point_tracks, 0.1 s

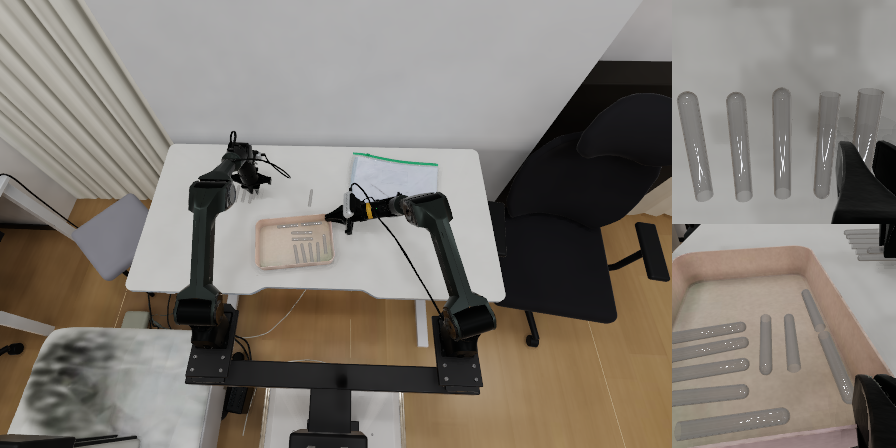R -23 -22 1202, -93 15 33, 3 -88 48, 4. L -296 -123 1284, 0 45 89, 100 6 -3, 12. Camera 1106, -1 -47 -88
0: (362.9, 211.8, 1.162)
1: (329.0, 220.6, 1.196)
2: (329.2, 214.5, 1.207)
10: (247.2, 170.9, 1.177)
11: (258.9, 190.5, 1.283)
12: (250.2, 190.0, 1.284)

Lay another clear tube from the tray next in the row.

0: (363.0, 213.2, 1.165)
1: (329.6, 222.1, 1.202)
2: (329.8, 216.2, 1.213)
10: (246.1, 171.3, 1.184)
11: (256.6, 190.9, 1.290)
12: (251.2, 190.7, 1.291)
